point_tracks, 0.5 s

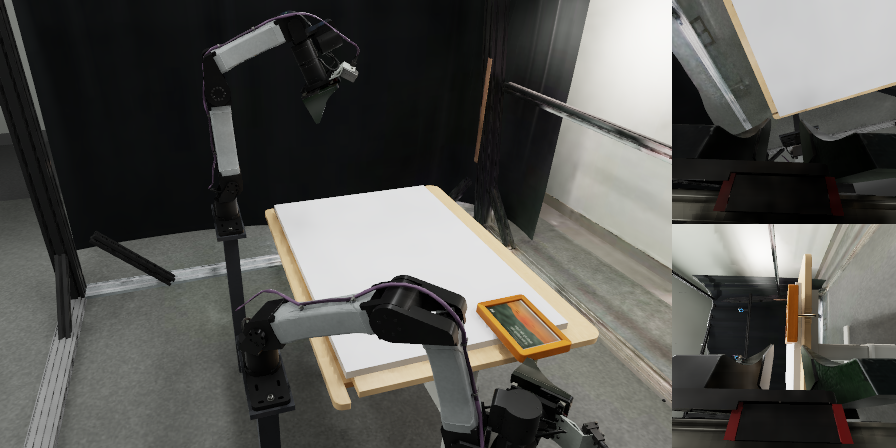R 359 279 951, 62 -39 68, 3 88 48, 43. L -45 -300 1418, 41 81 43, -8 50 -87, 44. Camera 731, 0 -87 -49
0: (504.2, 416.2, 0.870)
1: (532.6, 361.8, 0.936)
2: (527.3, 386.7, 0.966)
10: (300.5, 74.8, 1.367)
11: (318.4, 118.9, 1.390)
12: (320.8, 111.6, 1.446)

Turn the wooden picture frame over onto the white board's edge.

0: (502.3, 420.1, 0.874)
1: (531.2, 366.3, 0.941)
2: (524.7, 390.6, 0.972)
10: (300.5, 74.7, 1.367)
11: (318.4, 118.8, 1.390)
12: (320.8, 111.6, 1.445)
